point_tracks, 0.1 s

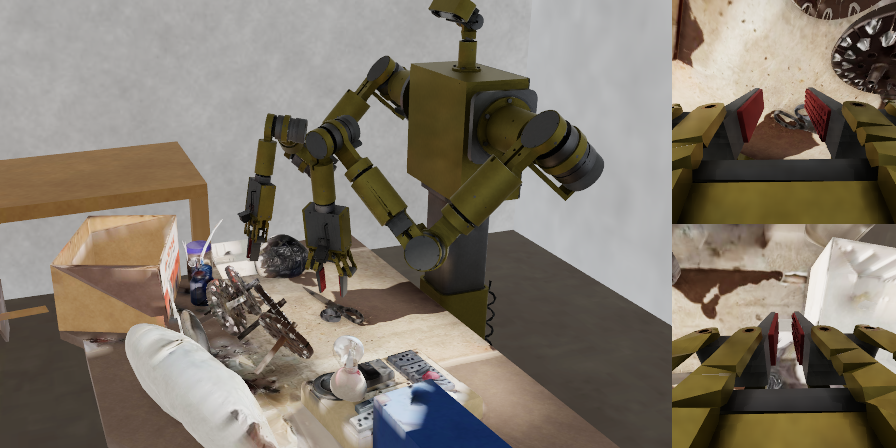R -222 80 2076, -15 96 25, -46 -30 84, 13. L -7 141 1730, 8 87 49, -91 -14 40, 43. Camera 862, 0 -94 -34
0: (258.6, 210.8, 2.046)
1: (255.2, 256.0, 2.062)
2: (250.6, 251.9, 2.090)
10: (328.5, 241.0, 1.672)
11: (320.2, 285.0, 1.742)
12: (345.9, 290.0, 1.717)

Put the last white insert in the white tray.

0: (248.7, 206.8, 2.089)
1: (246.6, 250.6, 2.113)
2: (245.0, 246.8, 2.139)
10: (328.5, 240.9, 1.672)
11: (320.1, 284.9, 1.743)
12: (345.9, 290.0, 1.717)
